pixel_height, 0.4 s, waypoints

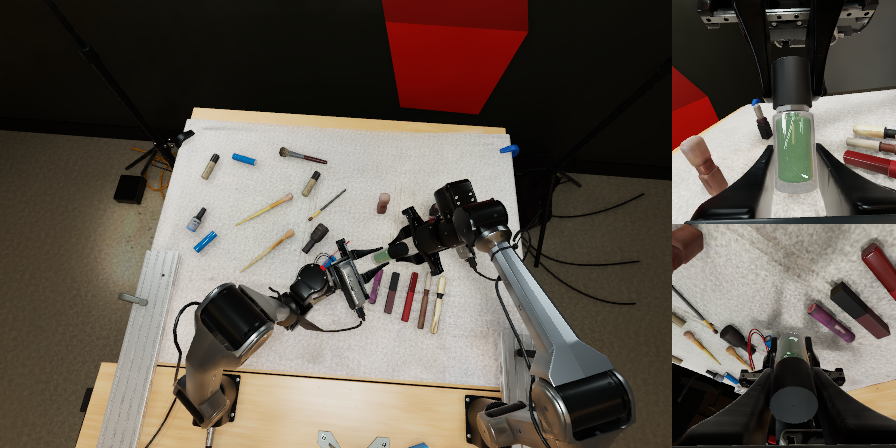R 141 774 228, -56 83 -4, 41 24 -88, 30. L 109 824 227, 91 2 41, 40 23 -89, 29. Camera 904, 1 94 35, 100 -1 0

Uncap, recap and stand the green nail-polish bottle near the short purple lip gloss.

R393254113498500500494 L382258083502502499471
